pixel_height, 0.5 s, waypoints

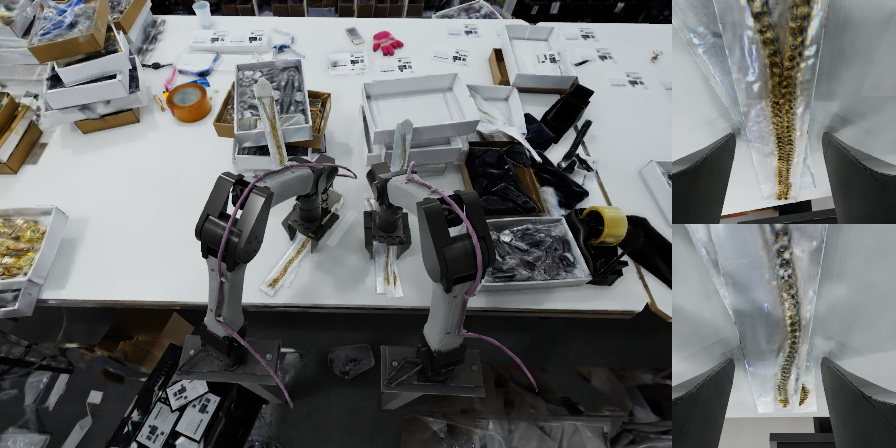R 124 864 423, 1 100 -2, 100 -1 -1, 64. L -90 865 458, -2 100 -3, 84 0 -54, 65. Camera 878, 0 86 51, 100 0 0

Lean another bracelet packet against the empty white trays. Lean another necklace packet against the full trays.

R385252017501500501501 L304240015501500500499
